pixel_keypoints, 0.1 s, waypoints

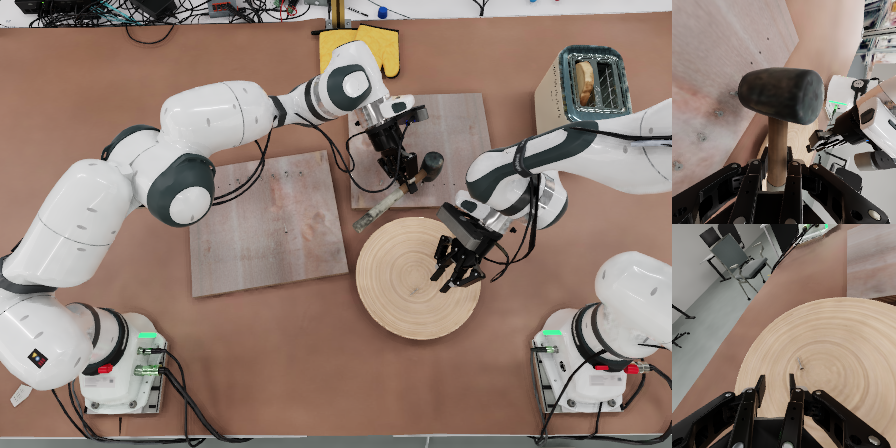R 240 135 966, -48 77 42, -40 -62 68, 35. L 176 -87 1019, 44 84 30, 41 11 -90, 26. Camera 1034, -3 -35 -93

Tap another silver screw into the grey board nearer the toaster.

R627528498599596498585573486 L552381500574448512569447489
